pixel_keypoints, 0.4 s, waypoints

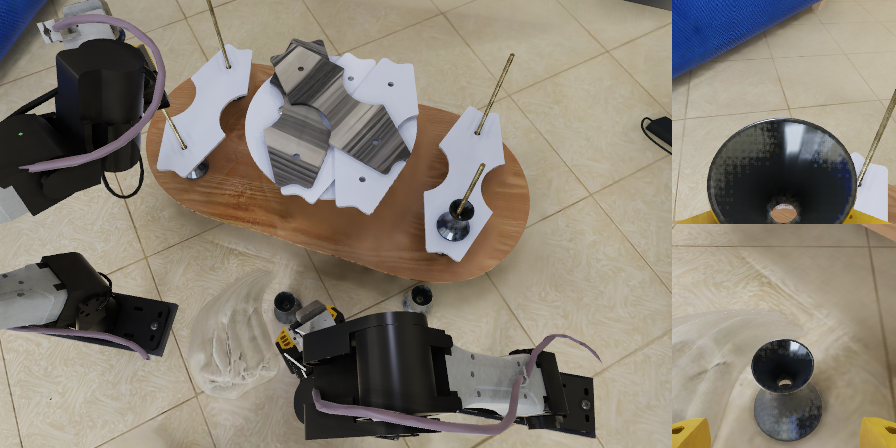R -54 165 775, -51 -50 70, 83 -49 26, 55. L -276 -214 609, -23 -74 63, 96 -27 3, 20. Camera 875, -1 -41 -91

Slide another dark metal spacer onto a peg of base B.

R502727535446670531485630528 L291331523308251526283260523
